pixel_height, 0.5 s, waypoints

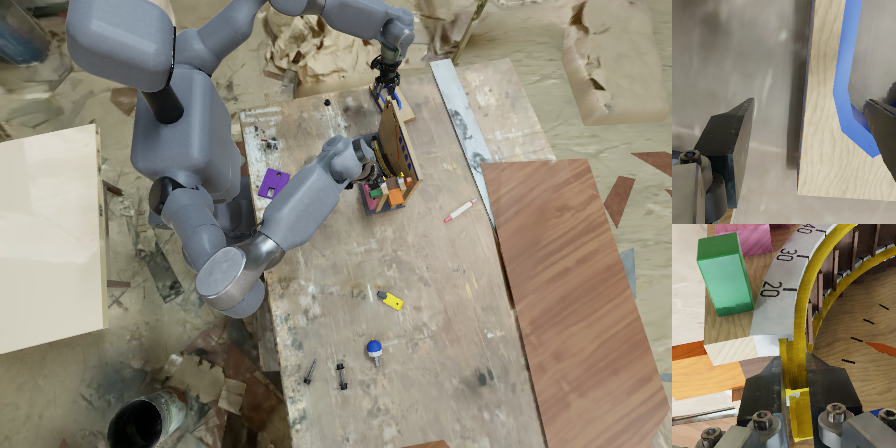R 153 869 384, 46 86 21, -24 -10 96, 13. L 194 1010 795, -1 100 -7, 90 4 43, 56. Camera 1088, 1 96 26, 100 -1 0

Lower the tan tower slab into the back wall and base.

R383179220501501501487 L385096081508505499501
